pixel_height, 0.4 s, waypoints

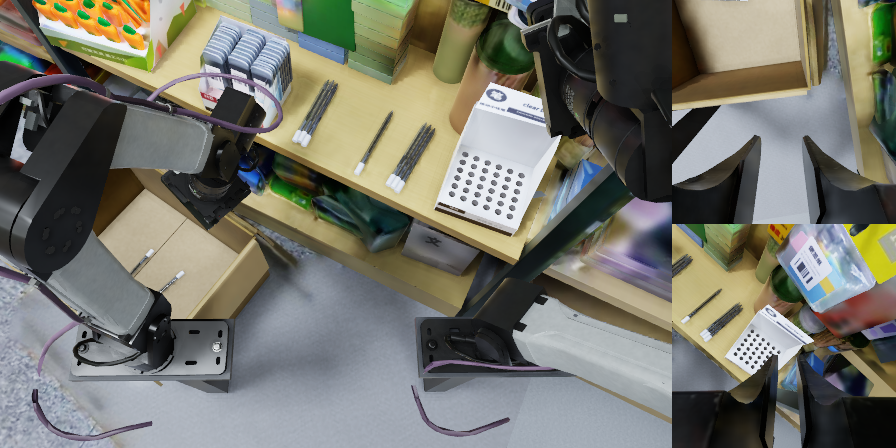R 196 342 295, -1 43 90, 92 -36 18, 15. L -179 742 338, -31 92 25, 68 3 73, 34. Camera 1154, 1 92 39, 100 -1 0

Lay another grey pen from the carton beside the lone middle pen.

R562063813500500500499 L186223331504432498509
